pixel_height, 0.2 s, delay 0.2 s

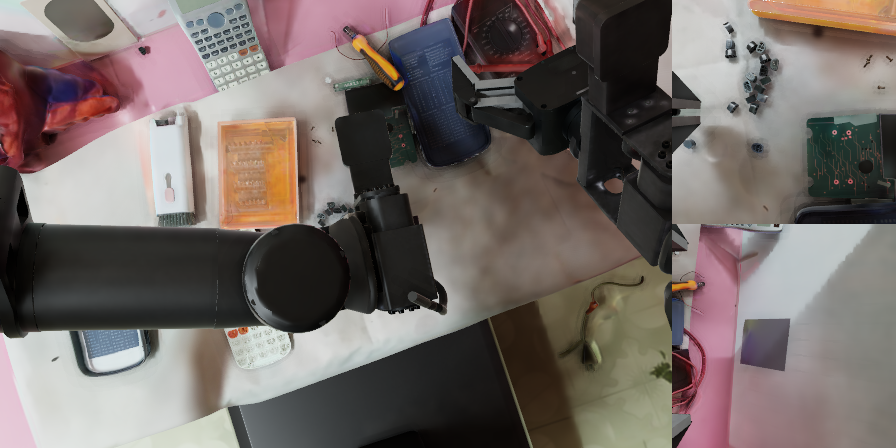R 145 541 199, -35 56 75, 90 -3 44, 107. L 43 724 9, 1 100 0, 98 -1 20, 5. Camera 765, -1 100 6, 100 1 0

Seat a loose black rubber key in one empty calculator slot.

L347267048500534501495
